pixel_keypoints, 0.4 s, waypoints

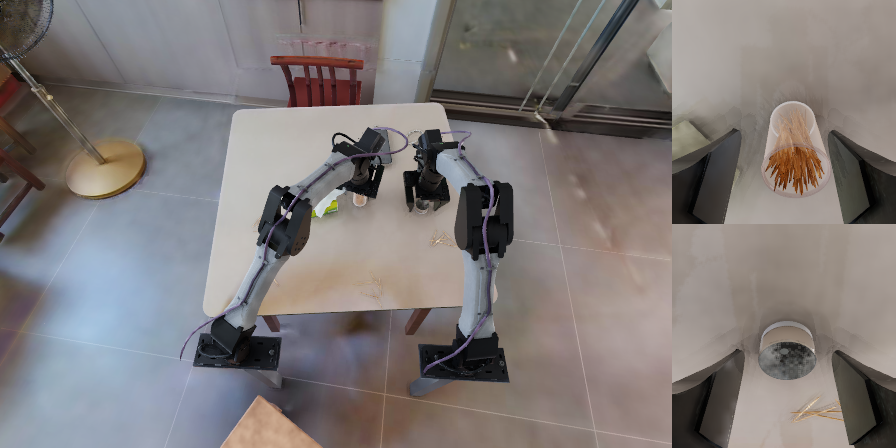R 265 -54 1078, 0 34 94, 100 -3 1, 72. L 68 -95 1083, 14 11 98, 95 27 -16, 71. Camera 920, -1 -51 -86

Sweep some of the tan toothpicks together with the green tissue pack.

R601433442572463448608460448 L515433430538453436503440440
